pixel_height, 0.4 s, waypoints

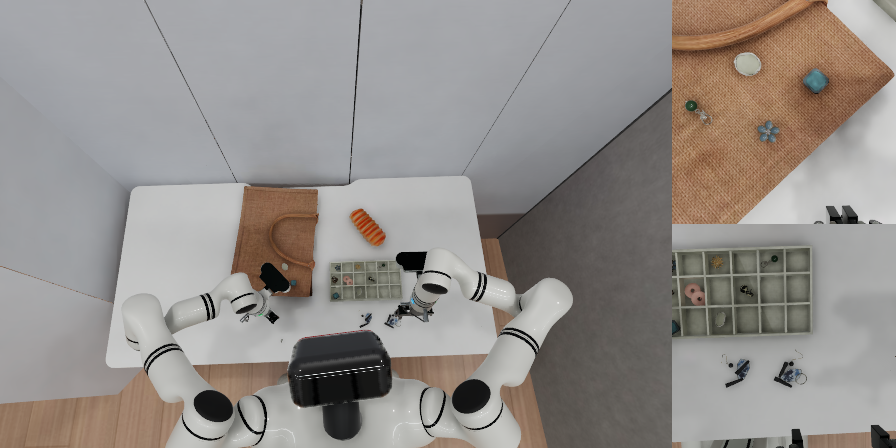R 208 1122 153, 1 99 -11, 100 0 4, 59. L -201 1257 180, 4 100 3, 71 -1 -70, 6. Camera 1303, 0 94 35, 100 0 0

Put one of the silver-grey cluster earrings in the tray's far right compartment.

R412315181500500500500 L319292065521501474494
